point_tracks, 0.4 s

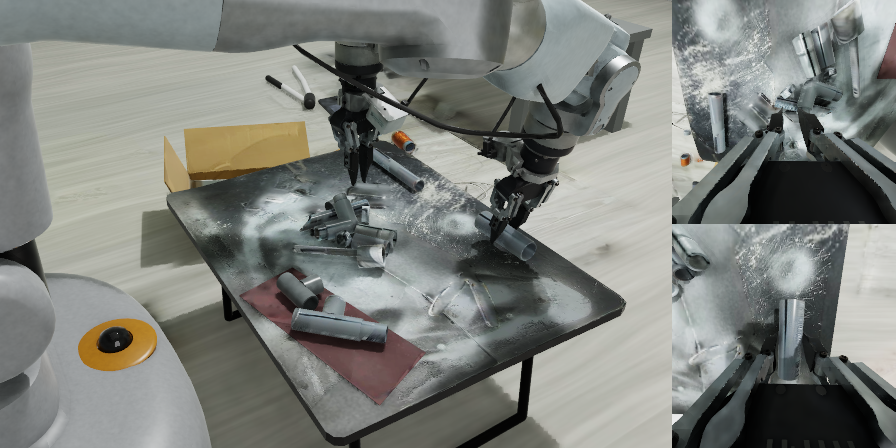R 243 14 953, -13 69 71, 85 -28 44, 30. L 35 -72 1013, 1 84 54, -75 36 -55, 20. Camera 823, 0 -84 -54
0: (530.3, 172.3, 0.868)
1: (489.1, 238.7, 0.942)
2: (514.5, 228.8, 0.964)
10: (359.7, 105.1, 0.948)
11: (349.2, 181.7, 1.002)
12: (368.0, 173.5, 1.024)

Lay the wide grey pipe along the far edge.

0: (531.3, 184.2, 0.878)
1: (495.4, 247.3, 0.956)
2: (512.4, 240.8, 0.970)
10: (349.8, 119.9, 0.909)
11: (340.0, 198.5, 0.964)
12: (359.3, 189.1, 0.987)
